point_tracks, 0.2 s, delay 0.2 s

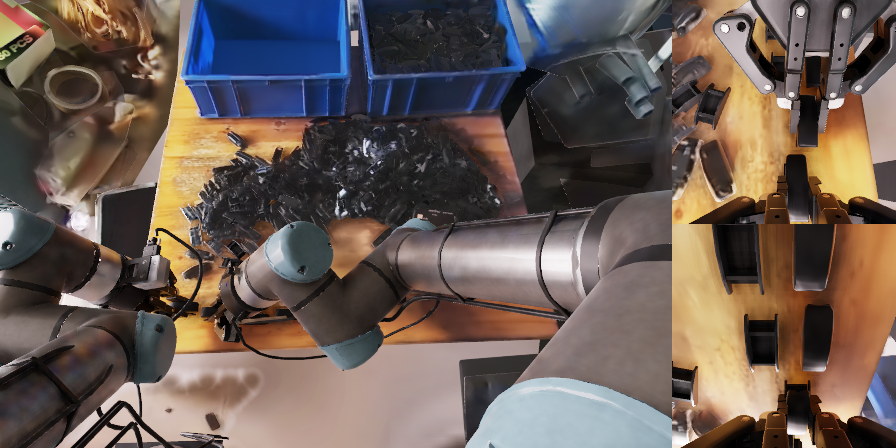R -206 154 745, -54 40 74, 3 89 -46, 19. L -273 145 747, 32 42 85, 3 89 -46, 19. Camera 753, 2 -46 -89
0: (244.1, 293.1, 0.657)
1: (218.6, 301.5, 0.754)
2: (216.4, 323.6, 0.736)
10: (129.1, 286.7, 0.646)
11: (177.8, 318.3, 0.738)
12: (180.8, 296.5, 0.756)

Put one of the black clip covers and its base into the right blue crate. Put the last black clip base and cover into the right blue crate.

0: (246.7, 282.5, 0.641)
1: (219.8, 297.9, 0.734)
2: (218.7, 309.4, 0.725)
10: (124.7, 278.4, 0.630)
11: (175.8, 306.3, 0.727)
12: (177.3, 294.9, 0.736)
